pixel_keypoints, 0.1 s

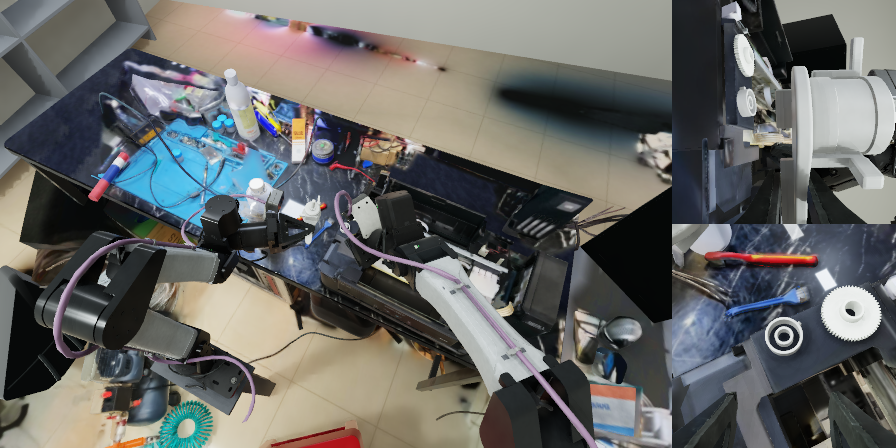R 49 30 728, -41 -8 91, 80 -51 32, 47. L -61 14 714, 98 -10 18, 13 -36 -92, 11. Camera 783, 0 -49 -87

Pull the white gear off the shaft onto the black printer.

R549527479508524484530503479 L417517500473506507472512493
